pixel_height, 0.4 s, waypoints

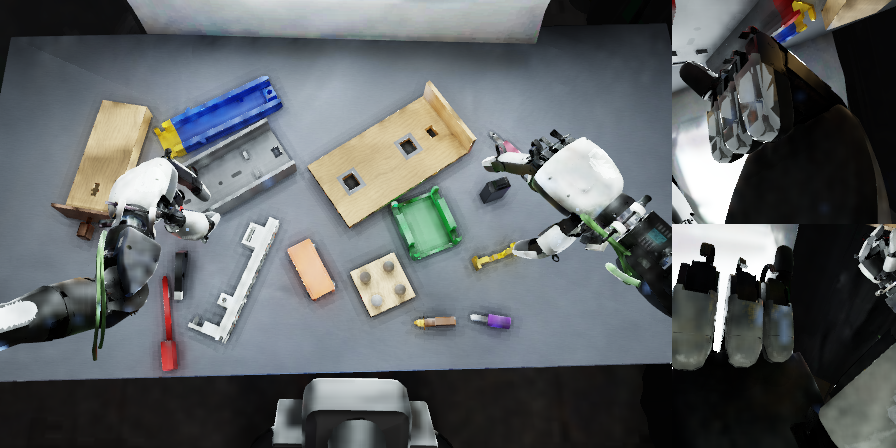R 227 745 257, -80 59 -8, 31 31 -90, 100, tips 33 135 69, 34 8 81, 25 72 4, 39 72 -9, 54 69 -26. L -209 803 275, 83 48 29, -37 9 92, 24, tips 30 -93 68, 31 -46 69, 17 -69 6, 32 -69 -7, 46 -70 -20. Camera 867, -2 96 29, 100 2 0

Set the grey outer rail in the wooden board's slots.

L211215025499499501497t500499500i500501500
